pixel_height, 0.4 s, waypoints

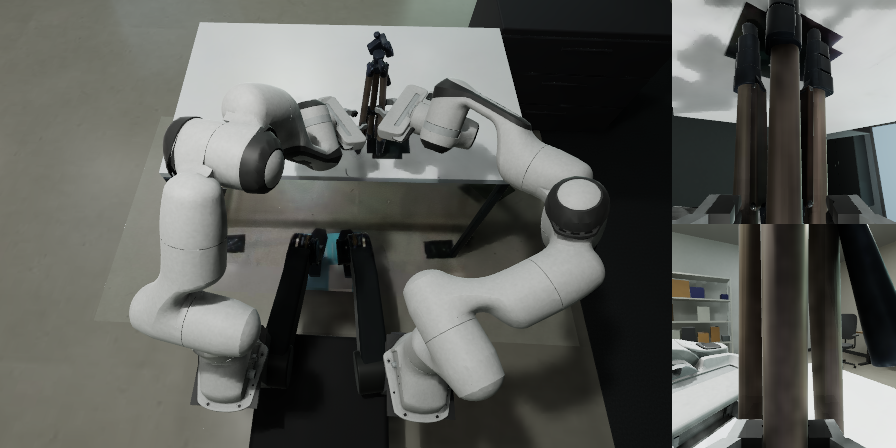R 142 881 849, -85 12 51, 52 -1 86, 19. L 75 933 843, 83 30 48, -50 0 87, 42. Camera 1116, 1 89 46, 100 -1 0

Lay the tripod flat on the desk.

R381105237500499498481 L342123201500501500519
